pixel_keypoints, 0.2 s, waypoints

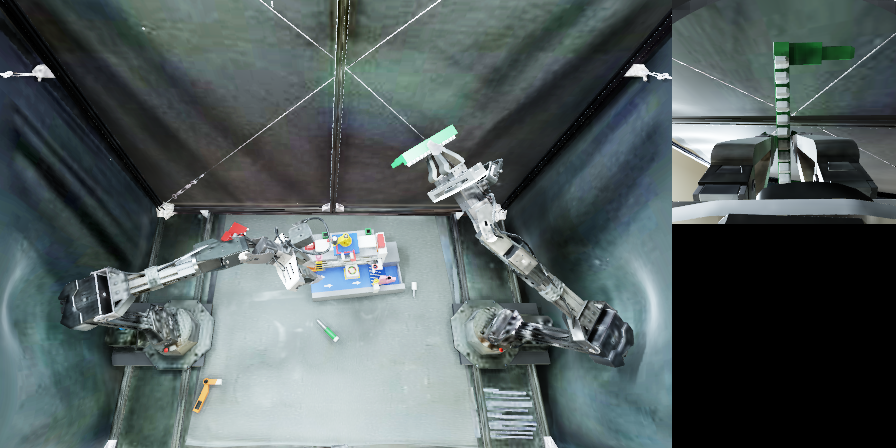R 197 -160 798, -54 -84 2, -32 23 92, 11. L -54 122 980, 71 28 64, -33 -67 66, 42. Camera 1219, 3 -43 -90

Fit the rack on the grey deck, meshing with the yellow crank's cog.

R604477538583402564577409547 L442555500476559497483582502
